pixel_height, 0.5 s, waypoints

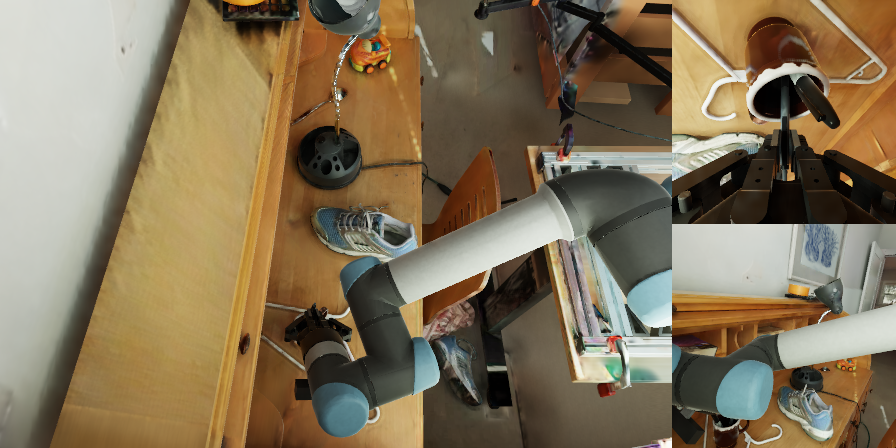R -41 926 248, -18 72 67, -98 -21 -4, 8. Camera 1049, 0 90 44, 100 -1 0

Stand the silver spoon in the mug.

R314318119500500499520
